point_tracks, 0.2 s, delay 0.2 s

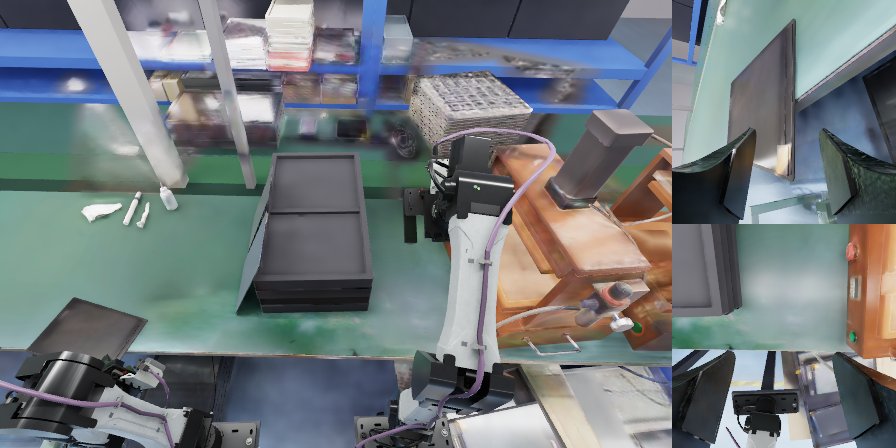R 197 27 681, 1 12 99, 100 -1 -1, 87. L -534 342 820, -19 -54 82, 51 66 55, 57. Camera 865, 1 -66 -75
0: (452.8, 231.4, 0.562)
1: (406.5, 237.7, 0.681)
2: (459.4, 237.1, 0.680)
10: (98.3, 413.5, 0.721)
11: (130.9, 370.7, 0.841)
12: (103.5, 357.2, 0.798)

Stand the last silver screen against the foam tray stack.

0: (452.6, 231.5, 0.562)
1: (406.4, 237.7, 0.681)
2: (459.2, 237.1, 0.681)
10: (89.5, 410.6, 0.743)
11: (122.0, 369.2, 0.862)
12: (95.6, 355.9, 0.819)
